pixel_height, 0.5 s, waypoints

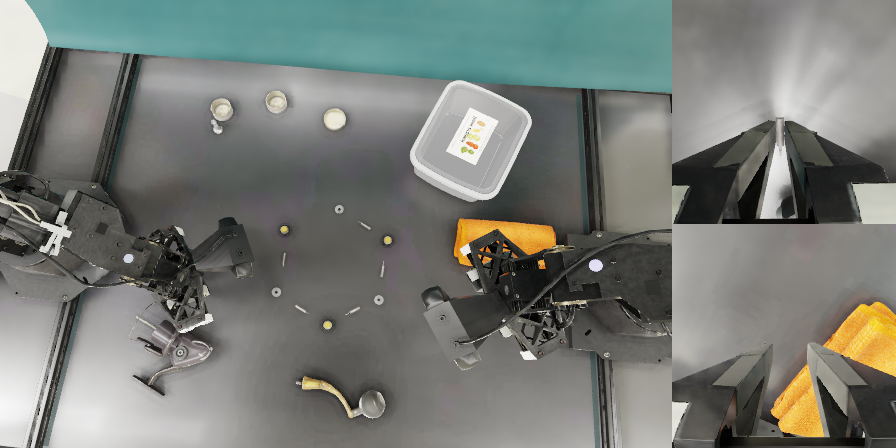R 207 603 59, 0 100 0, -44 0 90, 19. L -239 710 89, -1 100 0, 38 0 -92, 3. Camera 722, -1 96 26, 100 1 0

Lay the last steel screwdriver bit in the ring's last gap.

R490297119500500500501 L193281044500500500497
